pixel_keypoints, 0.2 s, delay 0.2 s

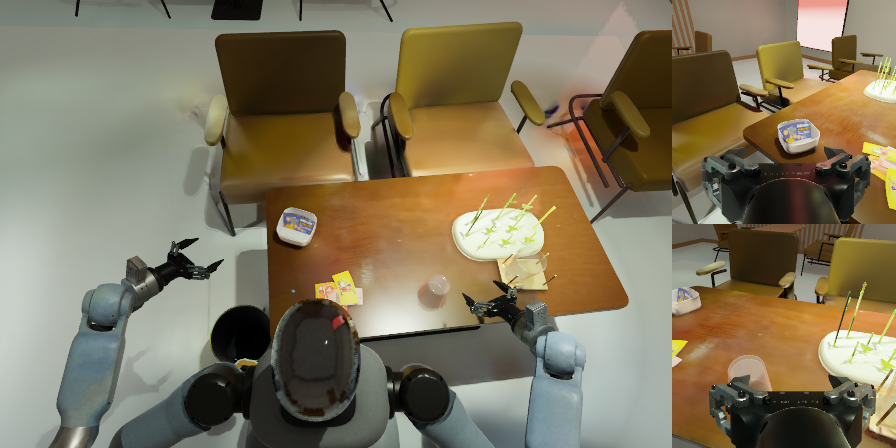R 415 184 1134, -32 -37 87, 92 -33 20, 103. L -354 70 1098, 56 -38 73, 78 55 -31, 103. Camera 1231, 2 -50 -87

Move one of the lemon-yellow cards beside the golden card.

L388536496438542477417496491
